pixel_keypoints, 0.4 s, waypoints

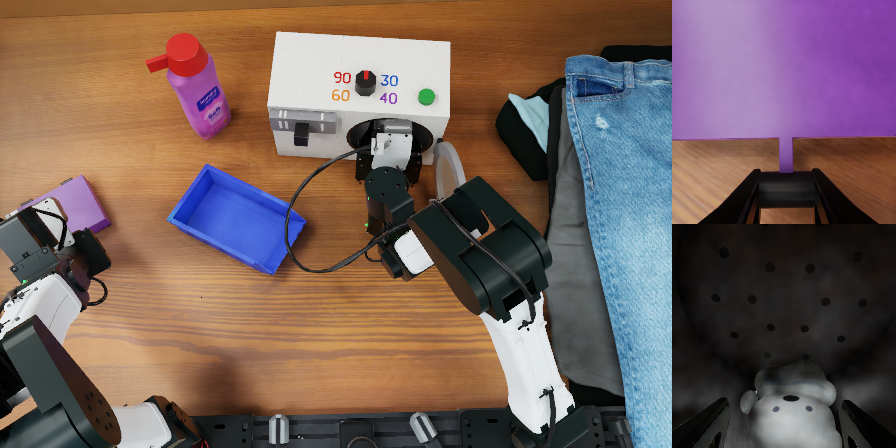R 88 -162 939, 7 -89 44, 100 6 -3, 52. L -411 43 897, -29 -18 94, 85 -49 17, 24. Camera 894, 0 -33 -95

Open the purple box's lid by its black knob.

R564550378533453408584451409 L185505398216473411192491412
